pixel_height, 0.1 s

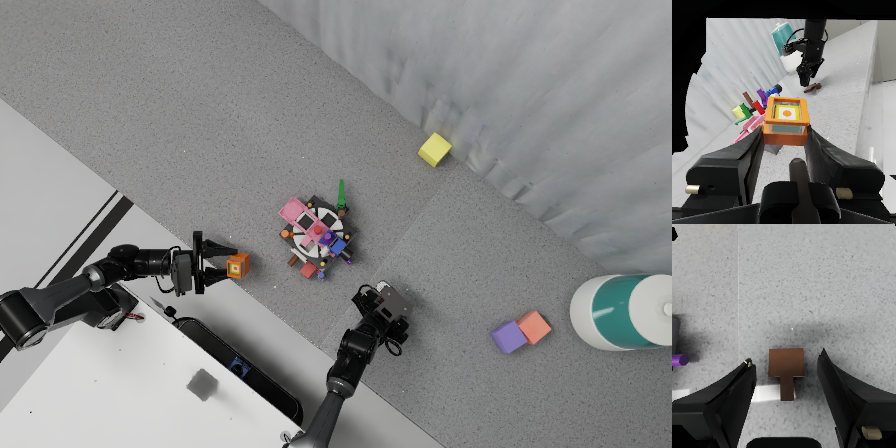R 136 1456 56, 38 82 43, 74 1 -67, 64. L -216 1395 143, 99 11 2, -4 52 -85, 43. Camera 1503, 1 99 16, 100 -1 0

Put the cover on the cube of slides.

R391304043500500500499 L232263109500500500457
